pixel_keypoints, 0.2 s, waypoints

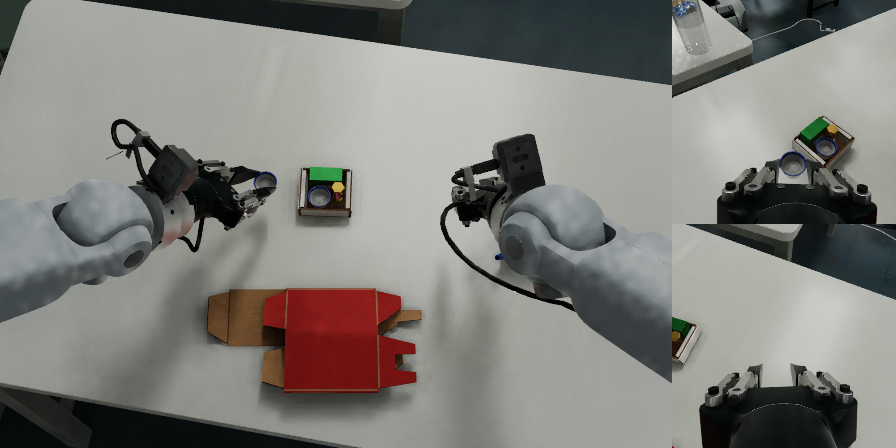R 169 -47 1216, -15 -19 97, 96 -25 10, 32. L -95 -54 1248, 51 -18 84, 69 67 -28, 30. Camera 1204, 0 -38 -92

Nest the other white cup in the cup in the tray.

R669483498619461498662446498 L376459500442452501423423498
